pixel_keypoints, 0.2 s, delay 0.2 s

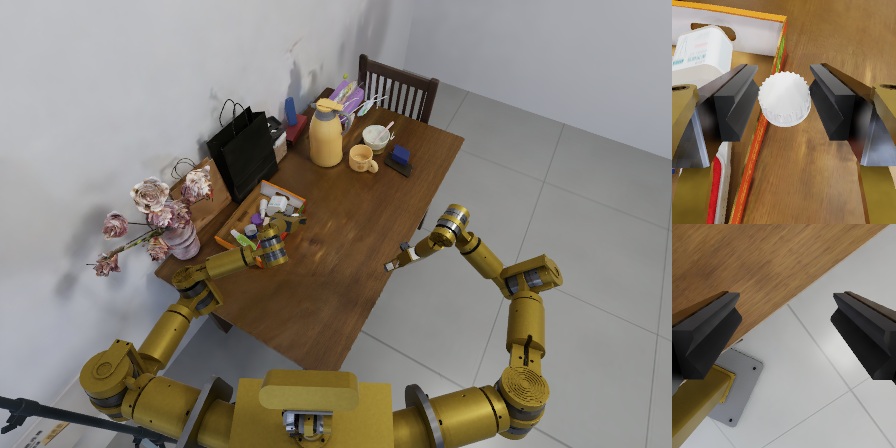R 214 149 1340, -18 31 93, 92 -29 27, 64. L -157 -34 1464, 11 -16 98, 96 26 -7, 37. Camera 1334, 1 -55 -83

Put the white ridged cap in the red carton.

R572552500549569499571556501 L420501494438499493427494496
